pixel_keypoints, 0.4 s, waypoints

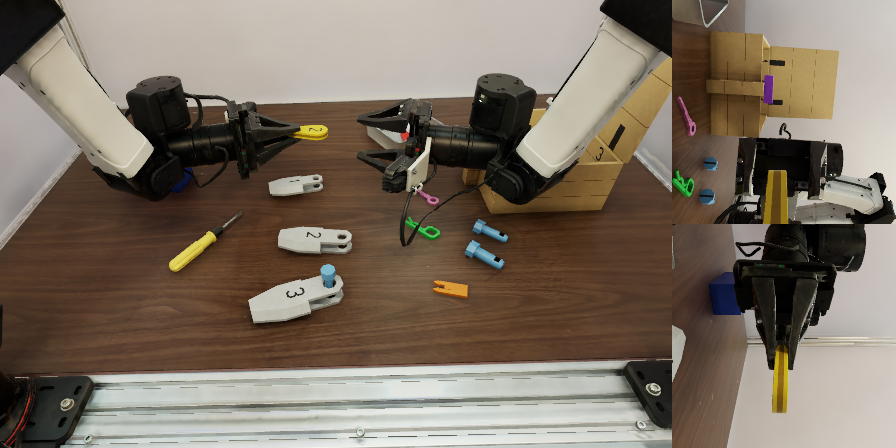R 45 -127 626, -97 -13 20, -3 -75 -66, 54. L -68 -139 651, 96 -18 19, -2 -78 -63, 10. Camera 454, -3 -75 -66

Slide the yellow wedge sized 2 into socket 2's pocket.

R612384499530402498531340503 L374384490453356491455373482
